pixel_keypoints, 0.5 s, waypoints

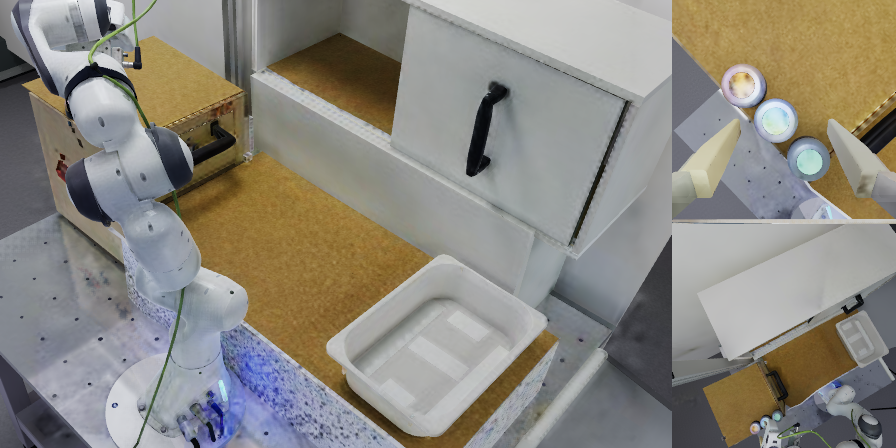R -553 -357 1704, -10 47 88, 99 -1 11, 79. Camera 1437, 6 -75 -66

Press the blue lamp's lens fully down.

done
